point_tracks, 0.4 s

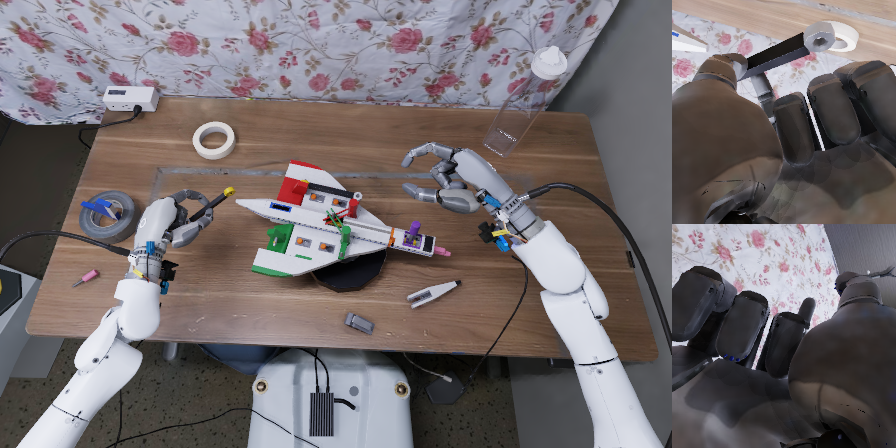R 121 -82 676, -95 5 30, 0 99 -16, 27, tips -39 -149 232, -35 -183 234, -13 -144 135, 8 -147 132, 28 -154 129. L -277 -38 869, 54 -18 83, -57 -80 20, 7, tips -54 157 221, -55 172 222, -25 147 126, -5 154 128, 13 161 121. Camera 947, 1 -43 -90
0: (482.4, 169.4, 0.640)
1: (406.9, 162.4, 0.680)
2: (407.7, 189.3, 0.672)
3: (-0.039, -0.149, 0.232)
4: (-0.035, -0.183, 0.234)
5: (-0.013, -0.144, 0.135)
6: (0.008, -0.147, 0.132)
7: (0.028, -0.154, 0.129)
10: (159.5, 215.2, 0.770)
11: (206.1, 201.6, 0.872)
12: (212.3, 211.3, 0.866)
13: (-0.054, 0.157, 0.221)
14: (-0.055, 0.172, 0.222)
15: (-0.025, 0.147, 0.126)
16: (-0.005, 0.154, 0.128)
17: (0.013, 0.161, 0.121)

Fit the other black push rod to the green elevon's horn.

0: (437.1, 169.4, 0.608)
1: (360.9, 170.7, 0.655)
2: (366.6, 200.6, 0.655)
10: (197.9, 207.9, 0.715)
11: (249.2, 193.6, 0.806)
12: (253.4, 202.2, 0.803)
14: (-0.055, 0.173, 0.222)
